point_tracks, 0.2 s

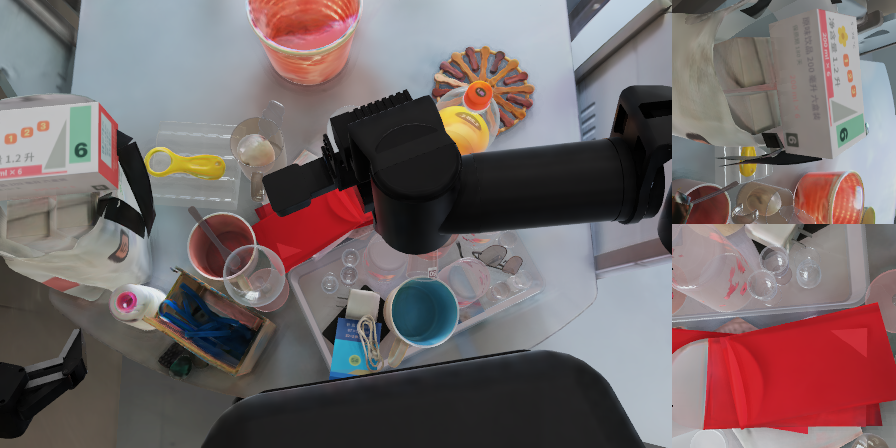R 49 -35 795, 5 27 96, -36 -89 27, 72. L -326 105 634, 9 -63 77, 99 11 -3, 107. Camera 898, 0 -23 -97
0: (373.4, 166.7, 0.679)
1: (385.3, 229.1, 0.783)
2: (359.6, 169.1, 0.807)
10: (-28.1, 419.1, 0.542)
11: (92.4, 327.3, 0.632)
12: (-21.8, 314.1, 0.636)

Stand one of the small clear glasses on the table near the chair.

0: (384.8, 167.4, 0.672)
1: (394.7, 230.5, 0.775)
2: (370.9, 169.7, 0.799)
